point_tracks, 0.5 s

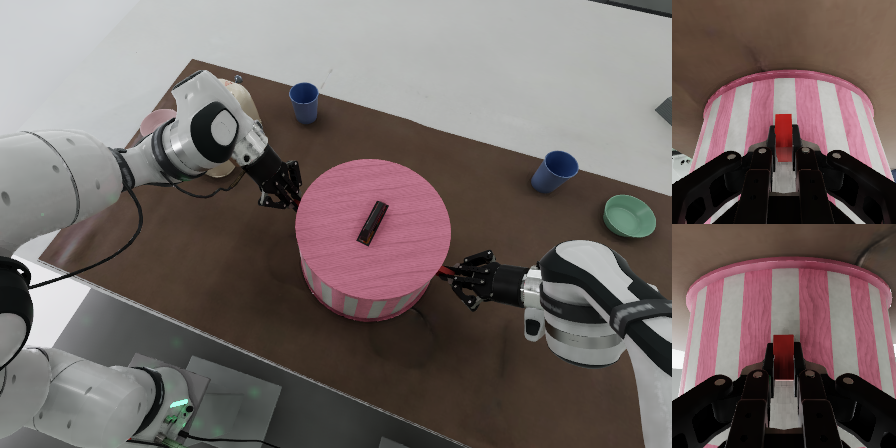R 239 107 784, -68 -6 73, -49 79 -38, 16. L -88 -44 850, 50 61 62, 49 -79 38, 15. Camera 859, -1 -43 -90
0: (503.1, 283.8, 0.696)
1: (449.8, 266.7, 0.791)
2: (443.6, 280.5, 0.777)
10: (266.6, 169.2, 0.776)
11: (302.1, 199.3, 0.857)
12: (294.1, 210.9, 0.844)

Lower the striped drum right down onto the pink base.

0: (500.8, 287.6, 0.700)
1: (447.0, 272.8, 0.793)
2: (443.5, 280.7, 0.785)
10: (268.7, 170.7, 0.789)
11: (302.9, 202.1, 0.867)
12: (298.5, 208.7, 0.859)
